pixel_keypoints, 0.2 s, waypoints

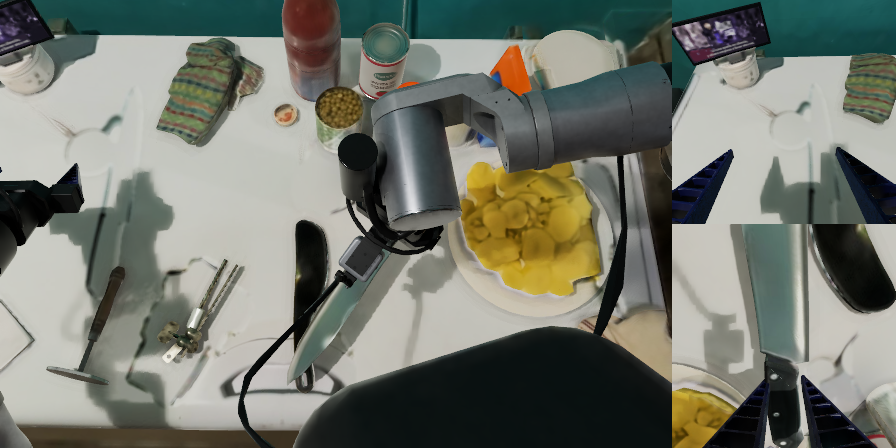R 81 4 751, 0 29 96, -80 -57 18, 32. L -413 -75 710, -5 -62 79, 100 -3 4, 103. Camera 788, 0 -29 -96

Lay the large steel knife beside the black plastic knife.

R545478484547534486530500487
